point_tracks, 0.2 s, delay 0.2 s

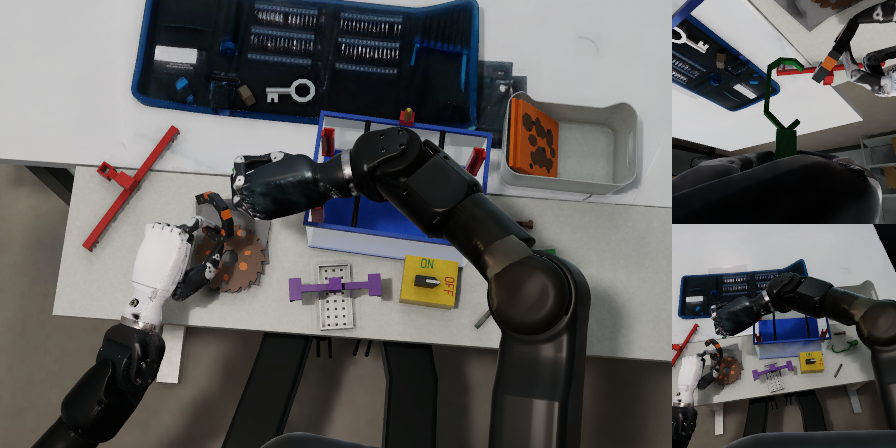R -121 -69 1073, -53 -30 79, -67 72 -17, 15, tips -33 91 166, -36 132 177, -33 94 115, -52 95 112, -70 99 108. L -164 18 1195, 76 -35 55, -15 -92 -37, 12, tips 4 94 163, 5 133 174, 14 99 111, 32 102 111, 50 107 111. Camera 1279, 0 -25 -97
0: (286.4, 195.9, 0.978)
1: (250.7, 160.1, 1.076)
2: (231.5, 179.7, 1.070)
3: (-0.033, 0.091, 0.166)
4: (-0.036, 0.132, 0.177)
5: (-0.033, 0.094, 0.115)
6: (-0.052, 0.095, 0.112)
7: (-0.070, 0.099, 0.108)
10: (145.8, 268.0, 1.129)
11: (218.3, 226.1, 1.189)
12: (222.8, 246.7, 1.201)
13: (0.004, 0.094, 0.163)
14: (0.005, 0.133, 0.174)
15: (0.014, 0.099, 0.111)
16: (0.032, 0.102, 0.111)
17: (0.050, 0.107, 0.111)

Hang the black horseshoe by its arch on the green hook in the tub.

0: (286.4, 195.8, 0.978)
1: (246.6, 164.2, 1.075)
2: (235.7, 175.3, 1.071)
3: (-0.033, 0.090, 0.167)
4: (-0.036, 0.131, 0.177)
10: (154.1, 281.0, 1.137)
11: (222.9, 227.4, 1.175)
12: (229.7, 239.3, 1.182)
